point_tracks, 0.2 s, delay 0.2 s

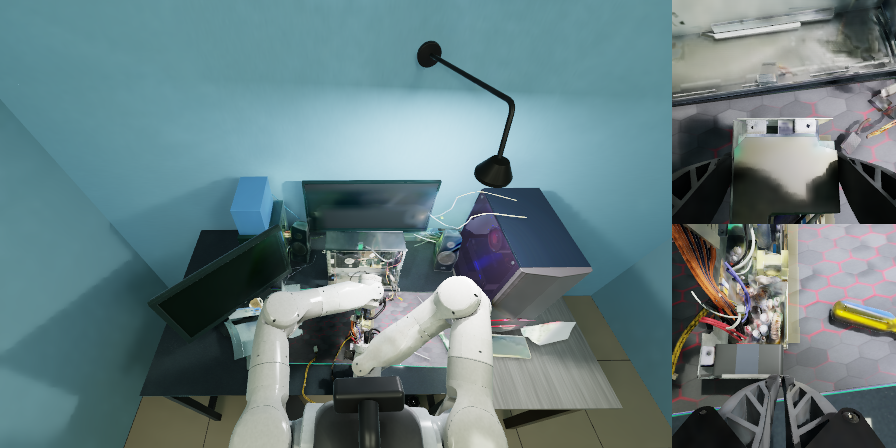R 105 466 1054, 7 29 95, 99 10 -11, 5. L 115 309 1199, 6 35 93, 99 11 -11, 68. Camera 1165, -1 -65 -76
0: (366.5, 360.4, 0.940)
1: (362.2, 354.8, 1.056)
2: (369.2, 355.8, 1.053)
10: (365.6, 297.0, 1.087)
11: (375.5, 302.2, 1.194)
12: (353.8, 299.2, 1.204)

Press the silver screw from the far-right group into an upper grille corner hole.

0: (366.7, 357.5, 0.946)
1: (363.1, 352.0, 1.062)
2: (368.7, 352.9, 1.060)
10: (365.6, 297.0, 1.087)
11: (370.4, 301.5, 1.196)
12: (358.8, 299.9, 1.201)
